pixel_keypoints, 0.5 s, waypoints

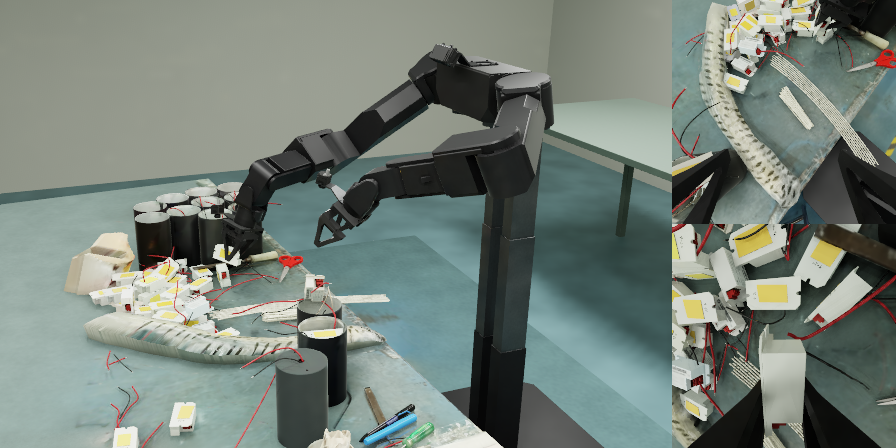R -263 82 2001, -36 91 20, 49 0 87, 25. L -15 23 1741, -58 63 52, 42 -31 85, 99. Camera 866, 0 -94 -34

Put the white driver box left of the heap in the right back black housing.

R421430513395490502396489500 L525463500506502502480530498
